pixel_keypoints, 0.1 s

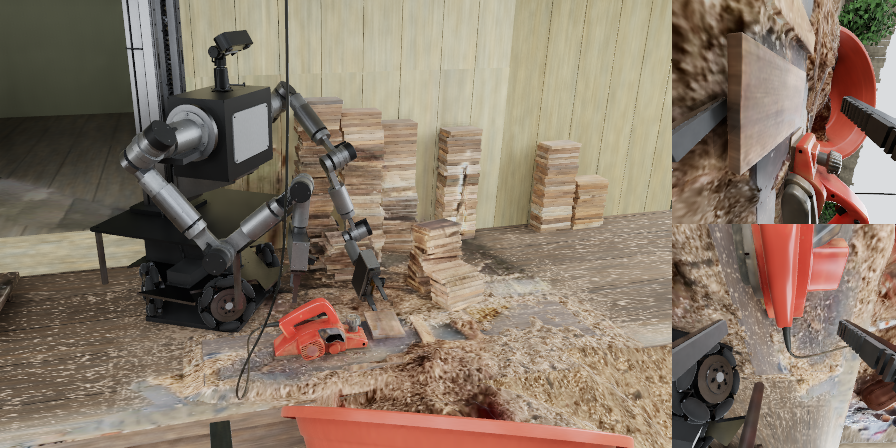R -117 182 1713, -11 94 33, 13 35 -93, 92. L 142 260 1954, 34 69 -64, 16 -71 -69, 91. Camera 951, 0 -94 -34

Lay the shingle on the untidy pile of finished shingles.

R462540500455586502458615498 L532582496550609497543639494
